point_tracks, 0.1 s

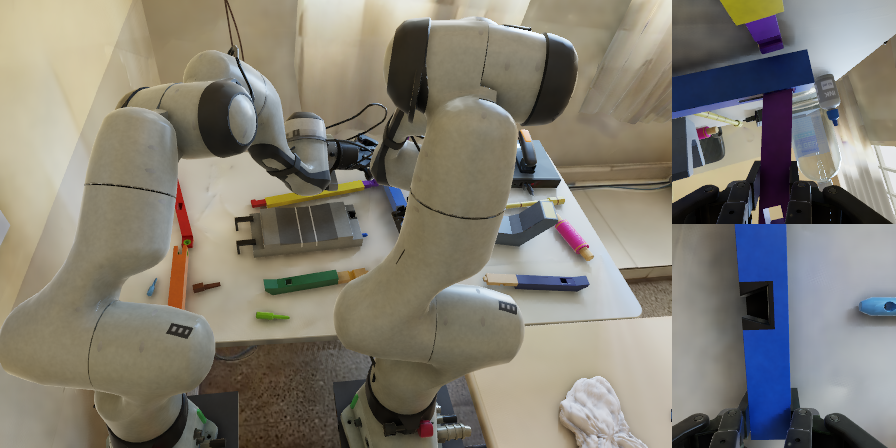R 194 33 1208, -9 69 72, 97 -10 22, 31. L 144 -174 1263, 90 0 43, -22 -87 45, 26. Camera 922, 7 -67 -74
0: (423.2, 202.9, 1.122)
1: (403.0, 238.0, 1.203)
2: (422.0, 235.9, 1.214)
10: (350.3, 155.5, 1.211)
11: (388.2, 151.2, 1.274)
12: (393.0, 165.3, 1.253)

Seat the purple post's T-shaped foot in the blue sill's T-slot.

0: (420.2, 198.5, 1.137)
1: (407.2, 232.0, 1.224)
2: (414.6, 231.2, 1.227)
10: (355.0, 161.7, 1.220)
11: (393.9, 162.0, 1.276)
12: (395.8, 168.2, 1.268)
